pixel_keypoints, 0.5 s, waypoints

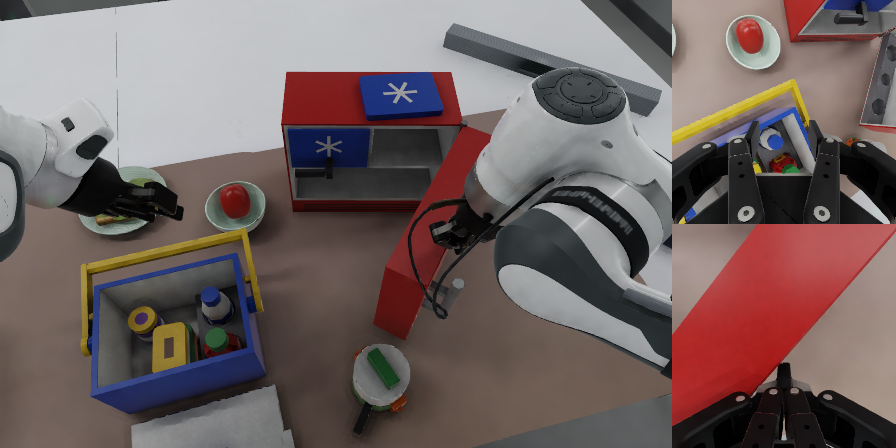R 190 34 665, -3 41 91, 98 -17 11, 0. L -261 -15 649, 35 25 90, 94 -3 -35, 51. Camera 834, 0 -55 -83

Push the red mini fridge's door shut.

R582460529561507530570506528 L261446500346484501311486499
